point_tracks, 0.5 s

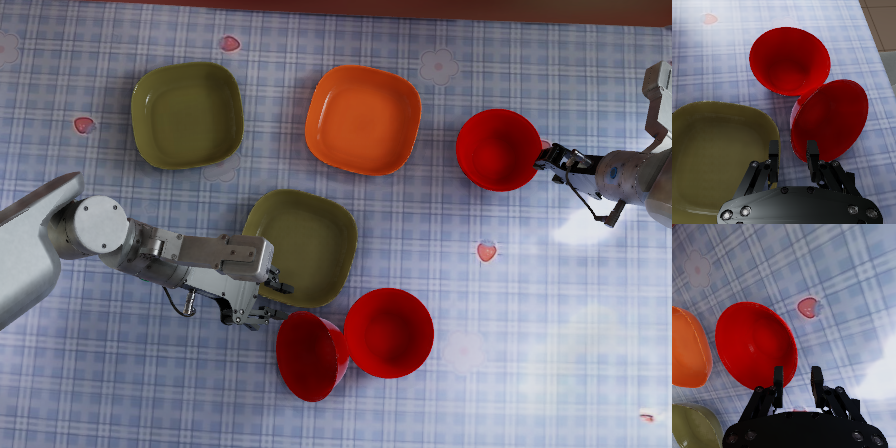R 269 -68 1138, -29 -11 95, 81 50 31, 25. L -70 90 1088, 74 34 58, -18 93 -30, 25. Camera 1178, 0 -22 -98
0: (609.4, 175.0, 1.024)
1: (540.2, 159.7, 1.131)
2: (566.9, 178.8, 1.145)
10: (192.8, 269.3, 1.018)
11: (273.3, 318.9, 1.081)
12: (281.1, 282.3, 1.095)

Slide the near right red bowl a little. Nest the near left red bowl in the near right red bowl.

0: (609.4, 175.0, 1.024)
1: (540.0, 159.8, 1.131)
2: (566.9, 178.9, 1.145)
10: (196.7, 268.6, 1.030)
11: (275.3, 320.4, 1.091)
12: (285.8, 284.5, 1.102)
